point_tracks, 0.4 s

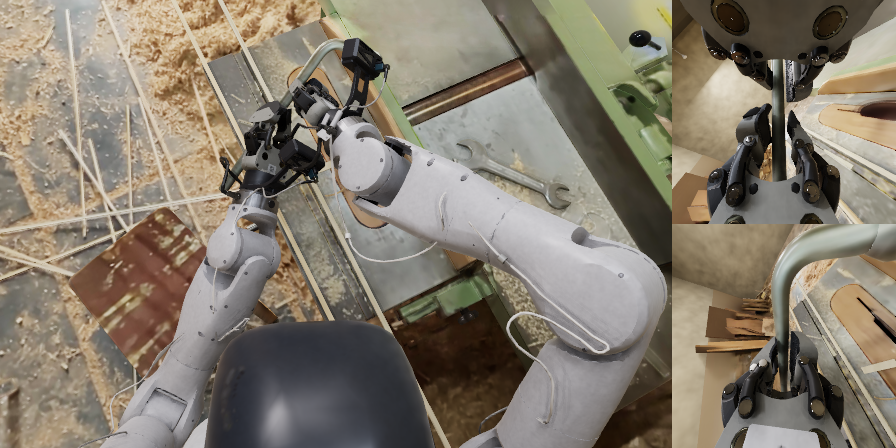R -61 -224 868, -50 -65 58, 61 21 76, 17. L -95 -189 886, 22 -96 15, 64 26 73, 19. Camera 1002, 6 -27 -96
0: (335.2, 127.3, 0.799)
1: (291.5, 83.0, 0.854)
2: (306.4, 92.2, 0.882)
10: (262.6, 179.4, 0.867)
11: (287.7, 116.2, 0.900)
12: (271.1, 106.6, 0.872)

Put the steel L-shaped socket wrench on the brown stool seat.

0: (334.9, 128.3, 0.800)
1: (286.8, 80.4, 0.846)
2: (310.8, 95.4, 0.891)
10: (263.0, 179.5, 0.867)
11: (284.1, 113.9, 0.892)
12: (275.6, 108.9, 0.878)
